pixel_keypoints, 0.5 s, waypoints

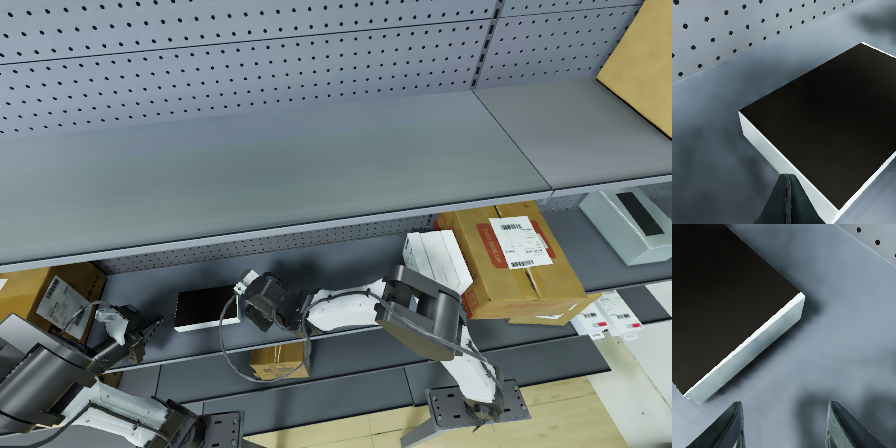R -206 196 809, -61 4 79, 56 -69 47, 39. L -437 235 776, 47 -39 79, 86 38 -33, 0. Camera 807, -2 -62 -78

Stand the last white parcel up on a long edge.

R436630488401636475419603485
